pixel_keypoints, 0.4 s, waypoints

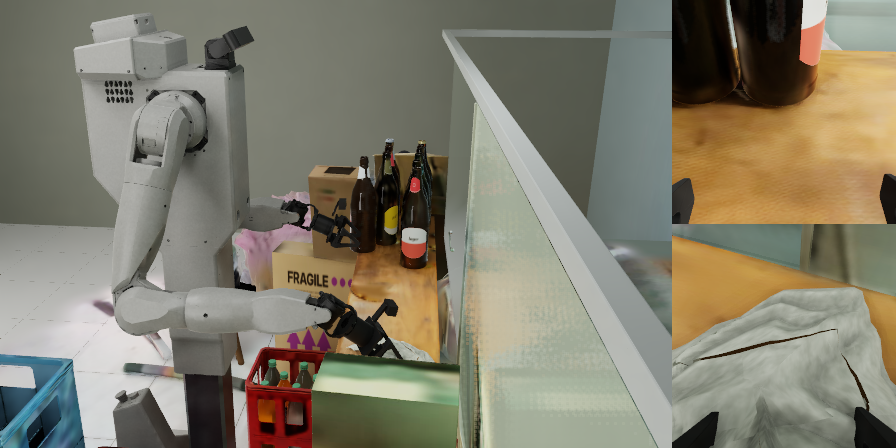R 138 310 1608, 76 52 38, 22 34 -92, 61. L 67 47 2150, 92 39 6, -8 34 -94, 89. Camera 867, 0 -94 -34

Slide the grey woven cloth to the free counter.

R517667494550689496560719491
